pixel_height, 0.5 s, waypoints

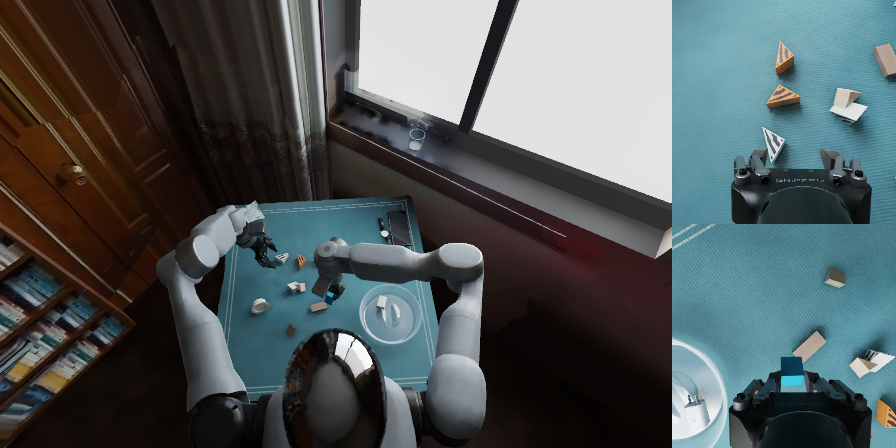R -52 1252 513, -6 100 2, -88 -6 47, 29. L -262 1286 682, 35 93 5, 0 5 -100, 68. Camera 1357, -2 84 55, 100 2 0

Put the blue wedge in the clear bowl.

R362307123498531496482 L264275090506567516501
